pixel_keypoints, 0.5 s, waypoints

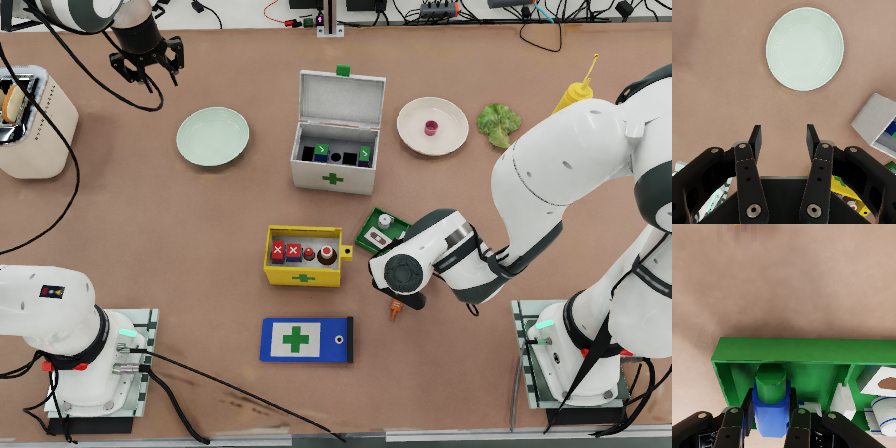R 209 68 1128, 26 -4 96, -87 -44 22, 32. L -364 -294 969, 1 44 90, 94 -32 15, 49. Camera 1070, 0 -44 -90

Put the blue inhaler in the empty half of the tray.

R580550500597551499572534501 L305223500345284500309299499
